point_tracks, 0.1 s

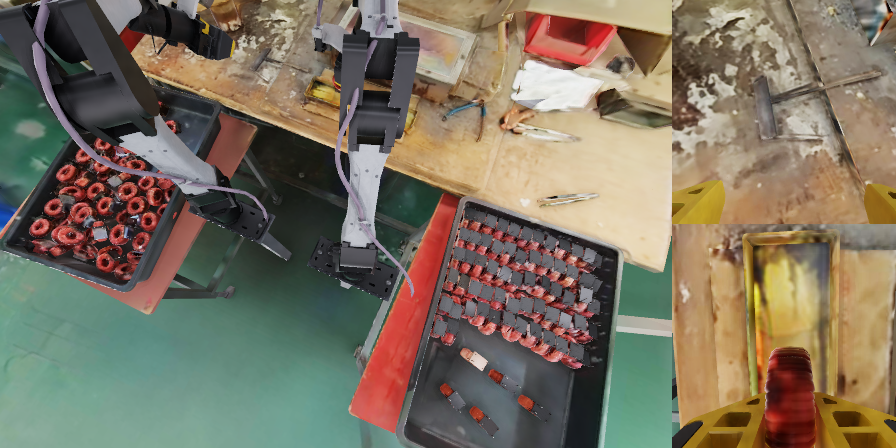R 21 -360 669, -30 18 94, 39 -88 29, 18. L -275 -439 639, 51 -31 80, 76 60 -25, 69. Camera 654, -1 -26 -96
0: (363.7, 39.4, 0.556)
1: (341.5, 84.5, 0.663)
2: (347.3, 73.5, 0.674)
10: (169.0, 23.7, 0.542)
11: (232.5, 46.7, 0.628)
12: (208.1, 30.5, 0.650)

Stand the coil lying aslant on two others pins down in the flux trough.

0: (367.1, 40.9, 0.559)
1: (346.0, 82.1, 0.669)
2: (348.9, 76.1, 0.675)
10: (151.8, 38.3, 0.543)
11: (213.1, 57.1, 0.641)
12: (182.9, 57.2, 0.665)
